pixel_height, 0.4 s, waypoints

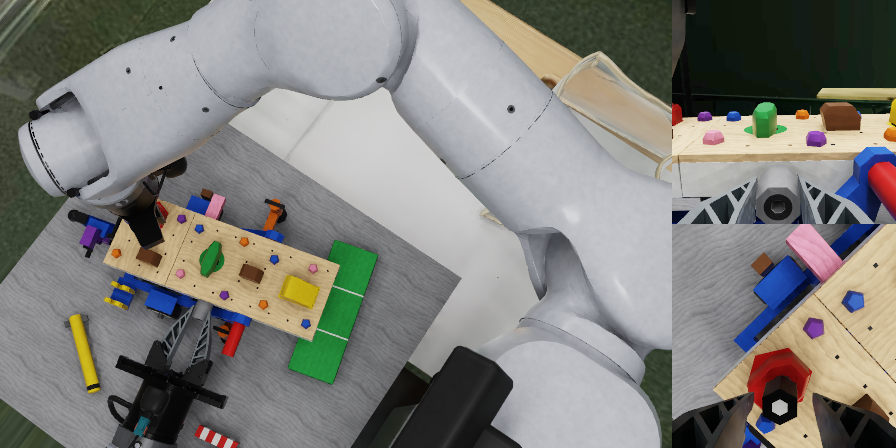R -232 960 247, 2 100 -2, 43 -2 -90, 28. L -172 1016 121, 34 -1 94, 94 0 -34, 20. Camera 1240, 0 97 23, 100 0 0

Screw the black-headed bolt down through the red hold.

R149210275500500500500 L200317224500500500480
